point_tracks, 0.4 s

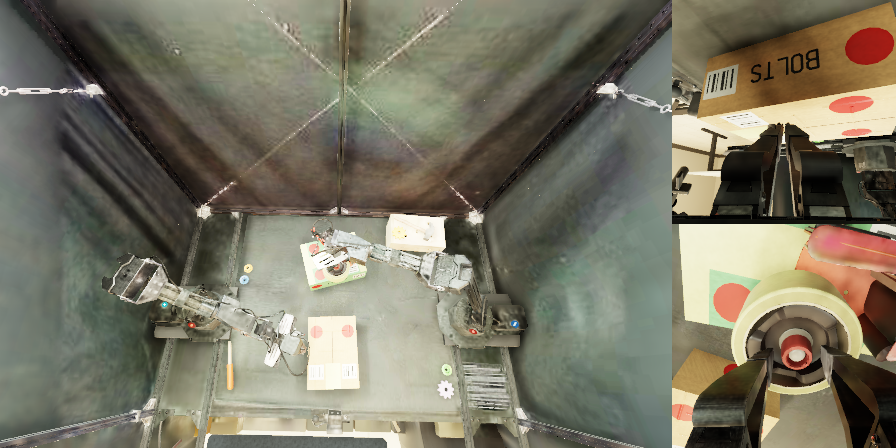R 1 144 1025, -1 44 90, 87 -44 23, 36. L -106 400 933, 66 54 52, 36 -84 42, 0. Camera 1137, 1 -44 -90
0: (336.7, 252.7, 0.918)
1: (329.3, 268.6, 1.019)
2: (343.1, 261.1, 1.032)
10: (274.0, 336.2, 0.870)
11: (304.0, 345.8, 0.938)
12: (301.5, 352.1, 0.929)

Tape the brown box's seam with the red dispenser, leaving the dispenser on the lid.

0: (336.8, 253.5, 0.924)
1: (329.9, 269.4, 1.025)
2: (343.5, 262.1, 1.037)
